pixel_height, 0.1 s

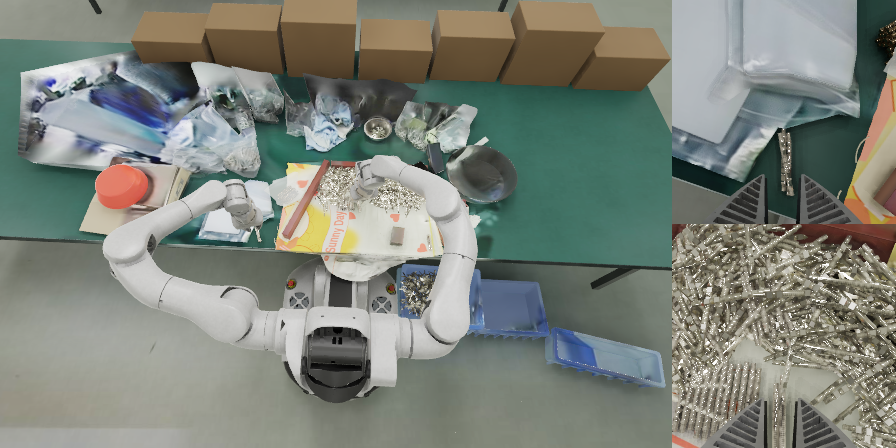R 97 1284 796, -6 95 29, 98 0 20, 21. L -310 1228 634, -5 98 19, 96 0 27, 23. Camera 1317, 0 88 47, 100 0 0

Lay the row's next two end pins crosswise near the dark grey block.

R359200030500499499501 L254228089500500500501
